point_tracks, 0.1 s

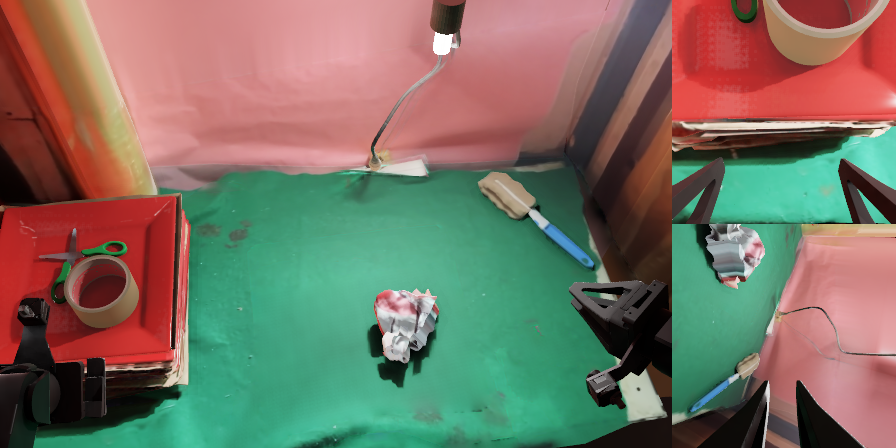R 292 87 810, -62 -35 71, -33 -70 -64, 20. L -338 200 846, -4 13 99, 100 -6 4, 89. Camera 925, 0 -56 -83
0: (679.5, 344.9, 0.725)
1: (583.2, 307.3, 0.822)
2: (579.7, 286.1, 0.797)
10: (23.1, 397.7, 0.727)
11: (108.3, 382.3, 0.848)
12: (18.9, 388.4, 0.843)

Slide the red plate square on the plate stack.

0: (679.4, 344.7, 0.725)
1: (583.1, 307.2, 0.822)
2: (579.5, 286.0, 0.797)
10: (-0.5, 425.8, 0.675)
11: (94.2, 396.7, 0.797)
12: (-1.5, 403.4, 0.792)
